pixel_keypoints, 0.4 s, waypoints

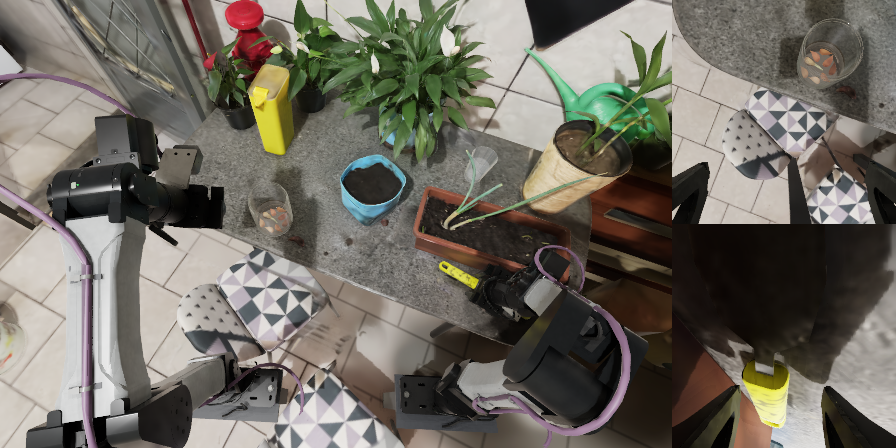R 343 153 834, -21 3 98, -53 84 -14, 47. L -251 -28 602, 2 2 100, 100 4 -2, 90. Camera 832, 1 -46 -89

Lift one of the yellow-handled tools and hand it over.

R670602510643573507631604511 L324469500
